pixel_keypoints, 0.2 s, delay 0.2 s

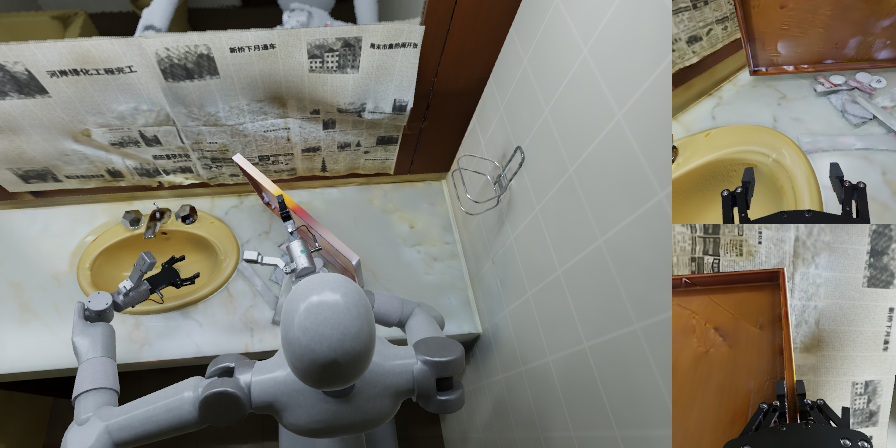R -150 -65 1117, -34 -87 36, -9 -35 -93, 9. L -449 132 1235, 65 -36 67, 70 63 -33, 71. Camera 1320, 0 -46 -89

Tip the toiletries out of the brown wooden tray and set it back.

R477512499466459502464454510 L316592500362580500345550500
